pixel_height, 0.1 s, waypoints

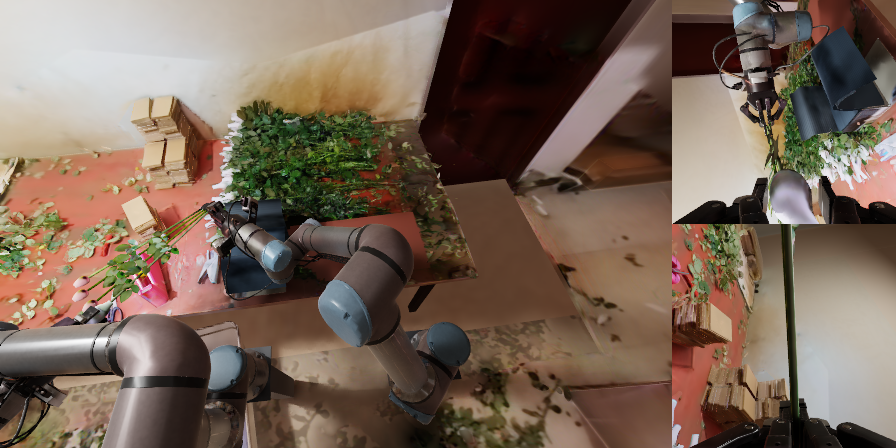R -409 749 526, -79 9 60, 2 -99 17, 7. L -586 712 189, 40 23 88, -20 97 -17, 44. Camera 1103, -2 85 53, 100 2 0

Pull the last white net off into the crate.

R208208354500500500493 L096316389500500500456
